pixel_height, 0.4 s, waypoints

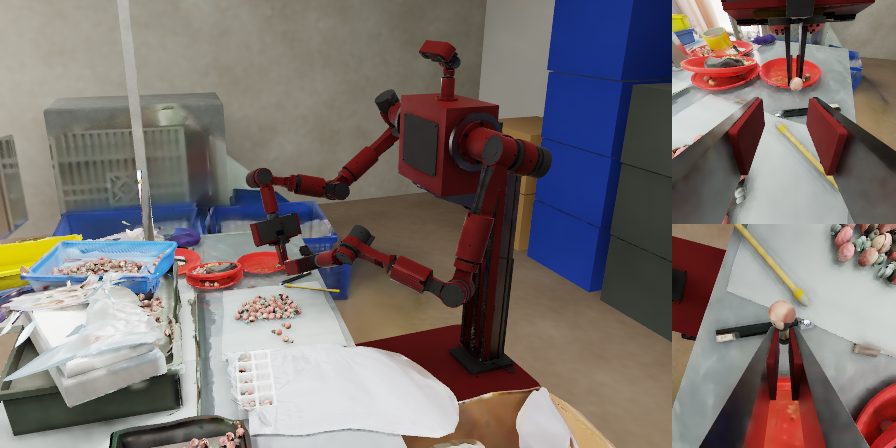R -174 795 1822, 22 94 -27, -81 3 -58, 7. L -125 769 1727, -53 42 74, 81 0 58, 34. Camera 868, 0 34 94, 100 0 0

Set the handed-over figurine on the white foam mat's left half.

R286264075492501498493 L295264092500502499499
